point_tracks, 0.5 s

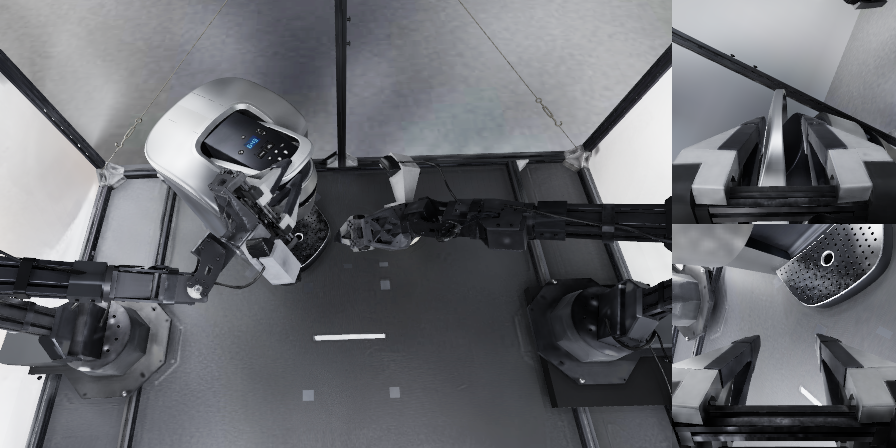R 20 22 717, -74 15 66, 66 -6 75, 41. L -67 -76 591, 55 -76 35, 42 61 67, 27. Camera 841, -2 -44 -90
0: (402.9, 226.3, 0.639)
1: (336.1, 237.3, 0.695)
2: (357.4, 234.7, 0.740)
10: (241.1, 234.7, 0.549)
11: (299.2, 184.1, 0.607)
12: (283.6, 162.1, 0.575)

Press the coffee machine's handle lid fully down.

0: (410.0, 212.7, 0.658)
1: (353.5, 228.0, 0.737)
2: (378.3, 233.7, 0.769)
10: (259.6, 255.4, 0.581)
11: (310.0, 205.3, 0.645)
12: (302.7, 187.4, 0.605)
